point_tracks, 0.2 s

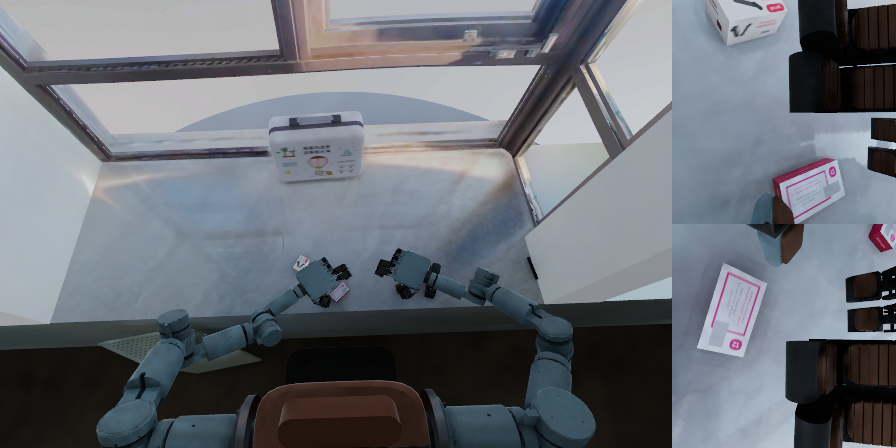R 195 192 1215, 1 40 92, 63 71 -31, 55, tips -73 -69 111, -84 -133 118, -62 -147 116, -14 -82 62, 5 -92 53. L -13 219 1226, 0 39 92, 55 -77 32, 83, tips -76 66 113, -92 160 115, -69 174 112, -12 83 62, 8 92 54. Camera 1244, -2 -44 -90
0: (396.8, 269.5, 1.105)
1: (384.6, 270.9, 1.227)
2: (399.1, 287.1, 1.203)
3: (-0.073, -0.069, 0.111)
4: (-0.084, -0.133, 0.118)
5: (-0.062, -0.147, 0.116)
6: (-0.014, -0.082, 0.062)
7: (0.005, -0.092, 0.053)
10: (331.7, 277.7, 1.115)
11: (340.2, 274.1, 1.242)
12: (324.1, 298.4, 1.209)
13: (-0.076, 0.066, 0.113)
14: (-0.092, 0.160, 0.115)
15: (-0.069, 0.174, 0.112)
16: (-0.012, 0.083, 0.062)
17: (0.008, 0.092, 0.054)

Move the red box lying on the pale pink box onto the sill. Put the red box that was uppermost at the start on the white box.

0: (412.4, 267.0, 1.110)
1: (398.5, 268.0, 1.232)
2: (413.8, 284.6, 1.209)
4: (-0.084, -0.132, 0.118)
10: (333.2, 278.8, 1.114)
11: (341.6, 274.5, 1.242)
12: (325.0, 299.4, 1.208)
13: (-0.076, 0.067, 0.113)
